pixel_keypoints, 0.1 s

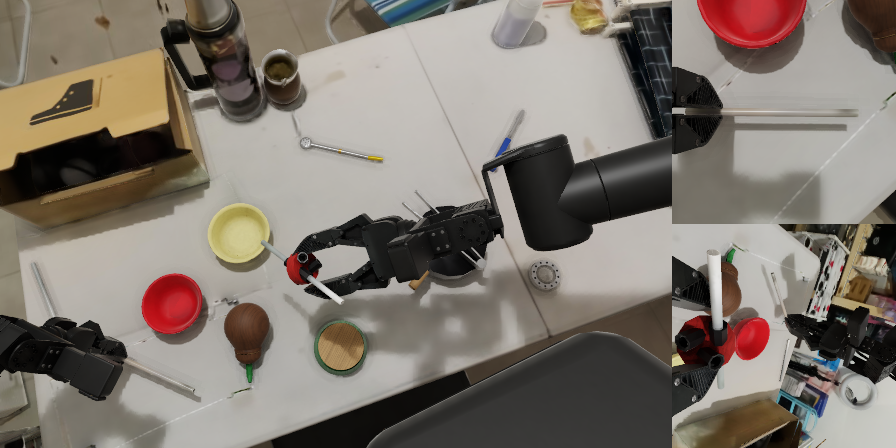R -45 62 668, -88 29 39, -33 -94 -5, 48. L -373 225 773, 15 36 92, -38 88 -28, 7. Camera 862, 0 -31 -95

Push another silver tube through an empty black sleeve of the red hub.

R544529499471573497467551501 L234688500280706502286690499
